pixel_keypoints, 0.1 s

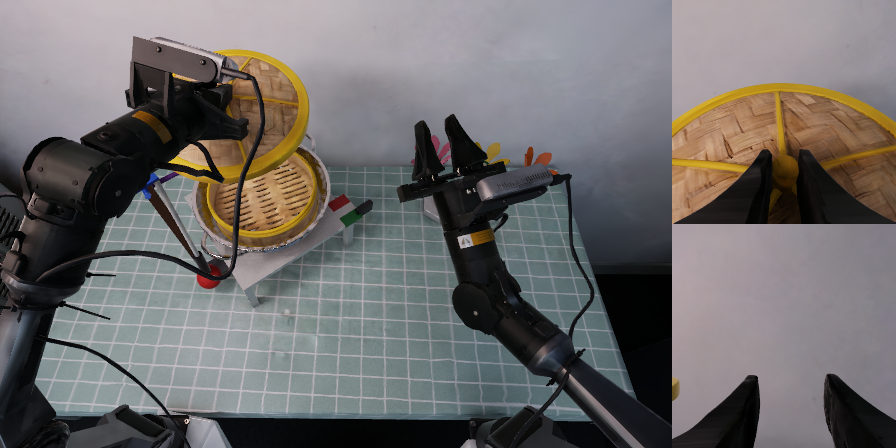R 130 -121 509, -26 -96 8, 95 -24 20, 33. L -148 -167 504, 29 -58 76, 94 31 -13, 13. Camera 849, 0 -50 -87

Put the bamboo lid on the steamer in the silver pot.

R628493500581365499622353501 L358379536423332533410325532
